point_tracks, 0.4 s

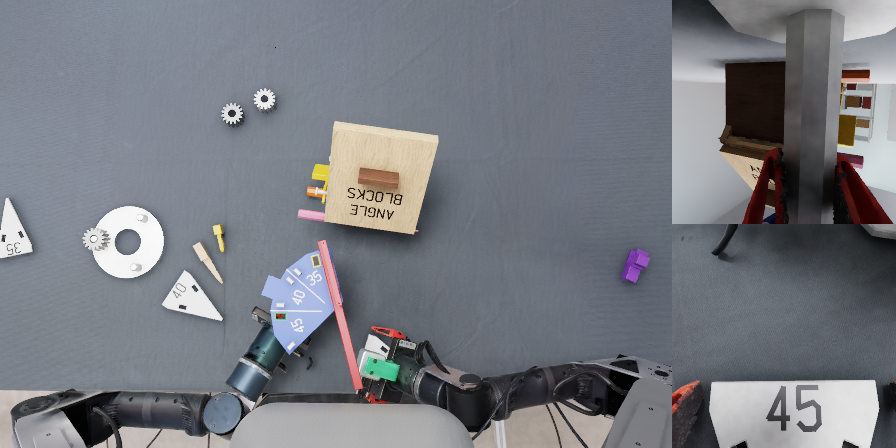R 64 248 959, -61 -10 79, 30 -95 11, 98. L -56 119 908, 49 -78 39, -86 -50 8, 24. Camera 995, -1 -11 -99
0: (418.6, 380.7, 0.864)
1: (361.4, 390.3, 0.952)
2: (380.3, 327.8, 0.966)
10: (266.8, 352.7, 0.861)
11: (293.1, 285.8, 0.910)
12: (314.8, 298.6, 0.906)

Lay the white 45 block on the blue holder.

0: (417.1, 380.7, 0.865)
1: (364.1, 375.6, 0.955)
2: (374.3, 341.5, 0.962)
10: (266.7, 353.6, 0.861)
11: (299.0, 290.6, 0.911)
12: (308.9, 296.4, 0.909)
